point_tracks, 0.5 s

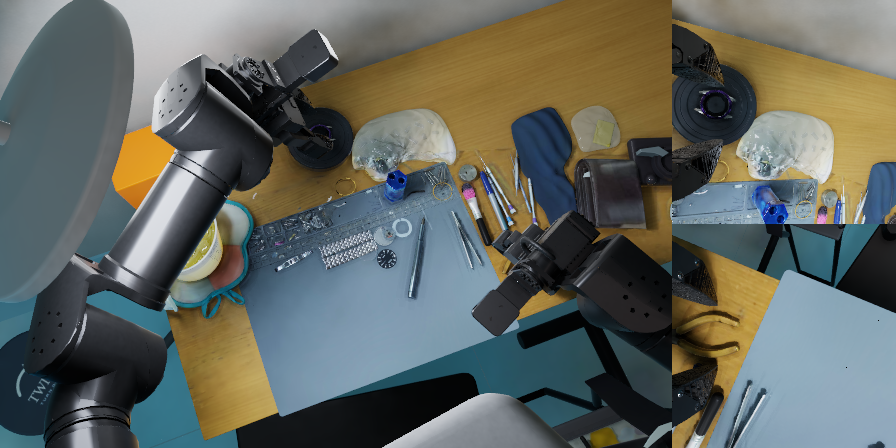R 299 67 971, 12 14 98, -72 -66 19, 60. L -26 -153 956, 45 2 89, 44 87 -24, 53. Camera 960, 0 -27 -96
0: (537.1, 258.9, 0.853)
1: (541.0, 282.3, 0.964)
2: (502.3, 248.8, 0.978)
10: (279.4, 113.9, 0.849)
11: (329.9, 146.9, 0.947)
12: (310.1, 108.6, 0.965)

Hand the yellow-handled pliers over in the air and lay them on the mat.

0: (537.6, 257.8, 0.852)
1: (526.8, 268.4, 0.968)
2: (517.1, 260.0, 0.972)
10: (279.3, 113.7, 0.849)
11: (330.0, 147.0, 0.947)
12: (309.8, 108.2, 0.965)
